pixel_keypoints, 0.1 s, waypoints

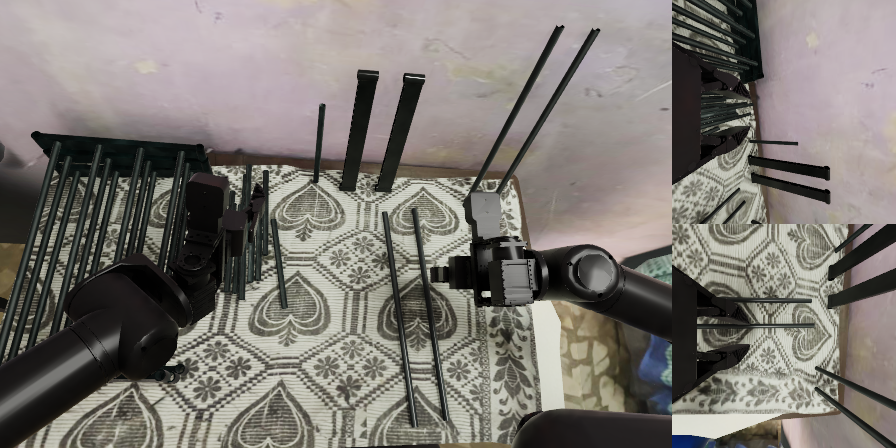R 214 98 837, -13 14 98, 99 -1 13, 36. L -164 -61 755, 10 -60 79, 98 20 3, 48. Camera 853, 12 -39 -91

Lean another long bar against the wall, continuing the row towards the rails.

R624586520585606509615605510 L384512501426454501384441501
